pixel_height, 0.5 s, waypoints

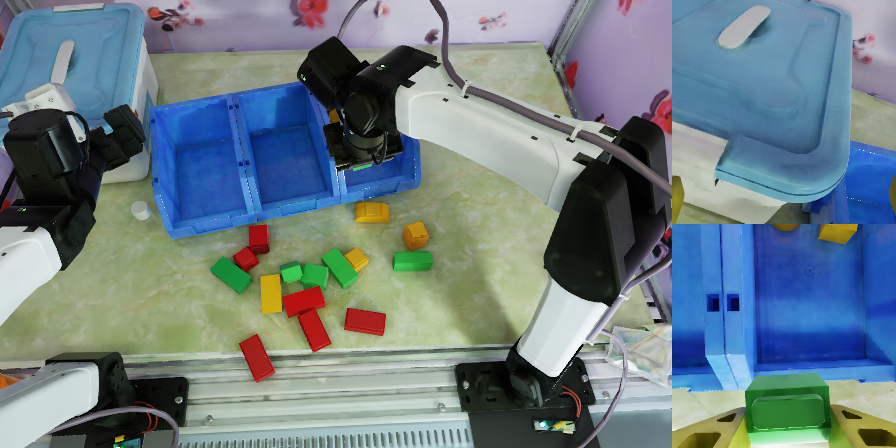R 37 552 445, -1 90 43, 97 -10 24, 31. L -371 509 457, -26 33 91, 91 -22 35, 93. Camera 707, 0 87 50, 100 0 0

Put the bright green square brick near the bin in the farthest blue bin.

R373108140507513480469
